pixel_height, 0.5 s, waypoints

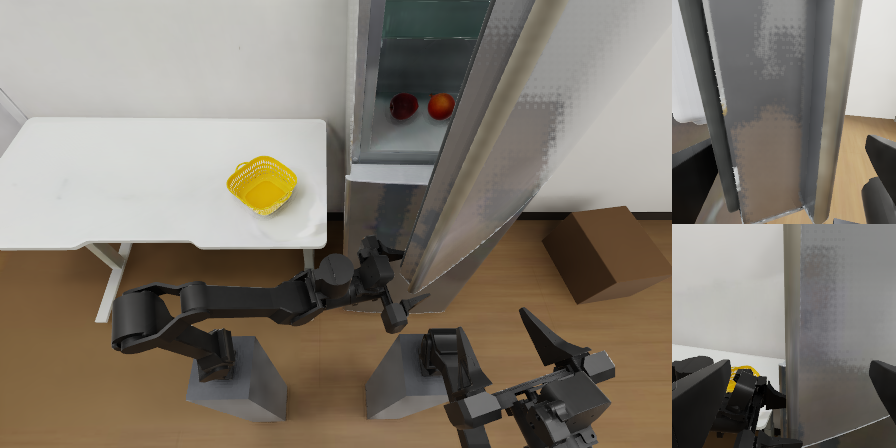R 210 423 124, -28 0 96, 96 -1 28, 86. L 174 623 283, 96 8 26, 26 0 -97, 86. Camera 964, 2 84 54, 100 -3 0

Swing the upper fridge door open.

R495327541500500500500 L425286342500503500500
